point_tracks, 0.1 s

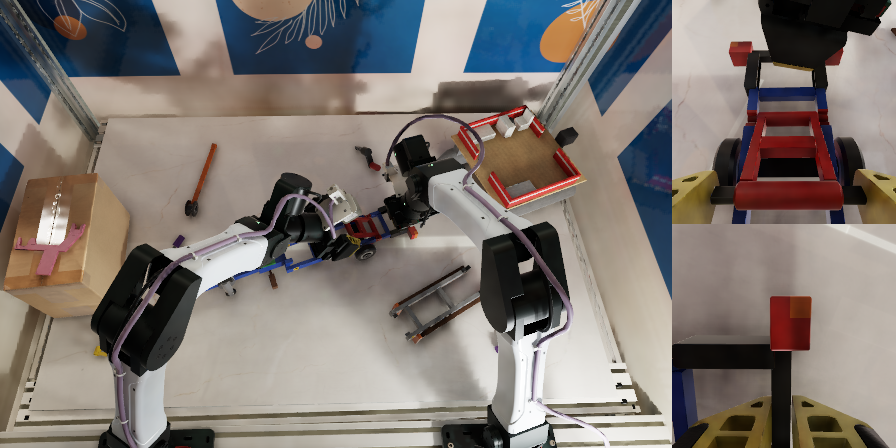R 145 -15 993, -9 25 96, 93 -32 17, 8. L 26 7 938, 75 0 66, 38 82 -43, 67. Camera 905, 0 -48 -88
0: (417.5, 200.5, 0.878)
1: (397.1, 219.0, 0.991)
2: (408.9, 214.8, 0.996)
10: (301.5, 227.8, 0.859)
11: (357.1, 245.4, 0.919)
12: (340.5, 210.3, 0.956)

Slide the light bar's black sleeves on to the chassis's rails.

0: (414.6, 202.4, 0.876)
1: (395.0, 220.5, 0.989)
2: (403.3, 217.4, 0.993)
10: (302.4, 226.9, 0.858)
11: (354.4, 236.0, 0.926)
12: (345.7, 217.1, 0.946)
